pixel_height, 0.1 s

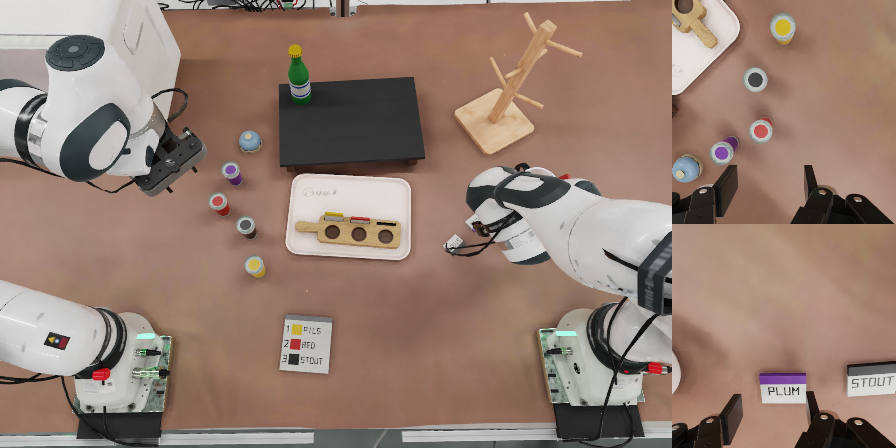R 351 998 389, -18 95 26, -78 3 -63, 58. L -323 776 393, -1 100 1, -71 0 -71, 58. Camera 1037, -1 94 35, 100 2 0

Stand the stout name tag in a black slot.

R484220038498501502501 L180177261500500500499
